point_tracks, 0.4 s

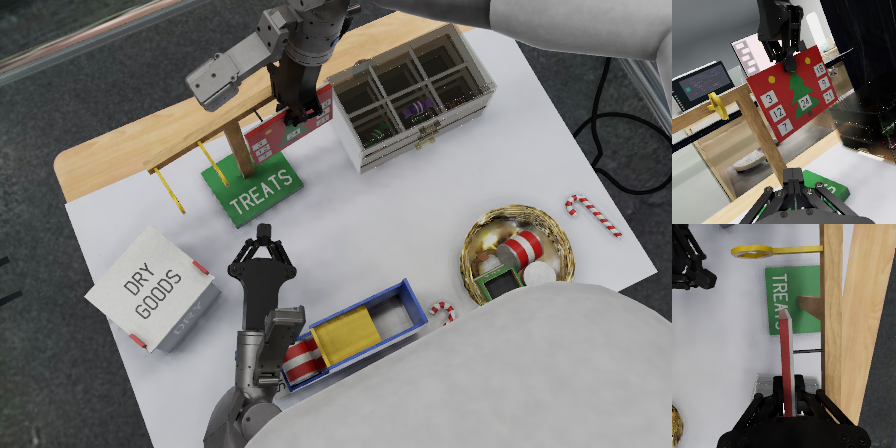R -63 -142 857, -21 39 89, -56 -80 22, 10. L -98 6 904, 3 -99 14, 94 8 34, 0. Camera 1012, 0 -27 -96
0: (302.5, 57.0, 0.750)
1: (293.3, 123.2, 0.854)
2: (280.8, 105.5, 0.860)
10: (260.0, 317.0, 0.888)
11: (271.4, 228.8, 0.908)
12: (257.1, 227.7, 0.901)

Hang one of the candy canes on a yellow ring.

0: (302.9, 56.6, 0.751)
1: (295.9, 126.7, 0.853)
2: (278.8, 102.8, 0.862)
10: (259.9, 316.9, 0.888)
11: (271.2, 228.7, 0.908)
12: (256.9, 227.6, 0.901)
